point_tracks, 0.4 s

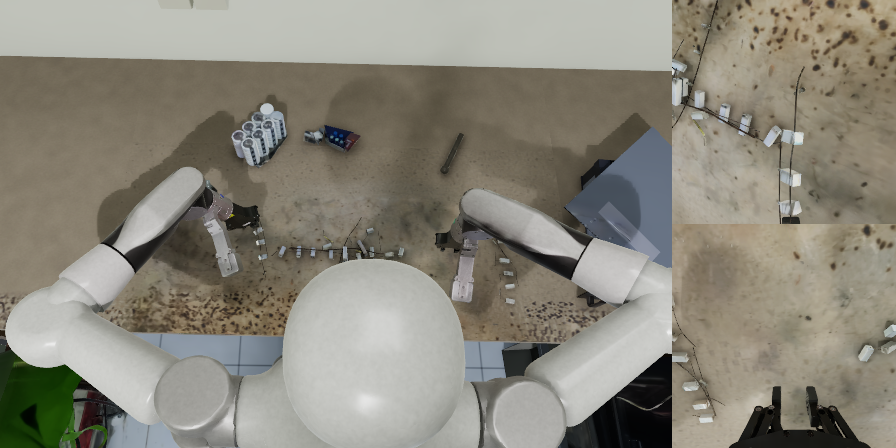R 266 54 1175, 0 29 96, -99 -11 4, 24. L -200 -1 1231, 37 23 90, -88 40 26, 0. Camera 1220, 1 -36 -93
0: (462.4, 233.4, 1.061)
1: (459.7, 248.3, 1.175)
2: (440.8, 246.2, 1.176)
10: (226.4, 211.3, 1.123)
11: (250.7, 225.2, 1.234)
12: (257.7, 221.9, 1.229)

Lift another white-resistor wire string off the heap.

0: (401.4, 229.5, 1.076)
1: (404.8, 246.0, 1.189)
2: (386.3, 245.2, 1.190)
10: (188.4, 209.5, 1.149)
11: (216.5, 226.6, 1.256)
12: (223.2, 225.0, 1.249)
